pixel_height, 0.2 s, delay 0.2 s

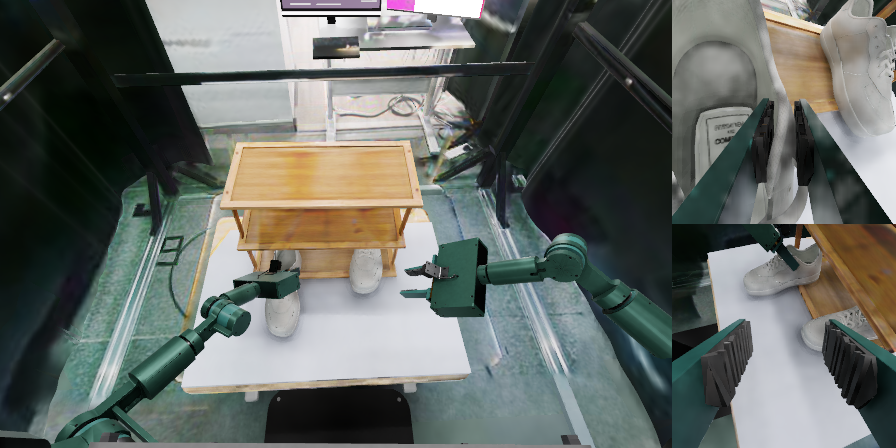R 162 671 314, -68 70 23, 30 -2 95, 48. L -133 853 435, 47 64 61, 88 -42 -24, 14. Base. Camera 954, -1 81 58, 100 1 0

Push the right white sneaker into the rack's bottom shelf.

R422255298504517509501 L293271106502500500521 B500500500
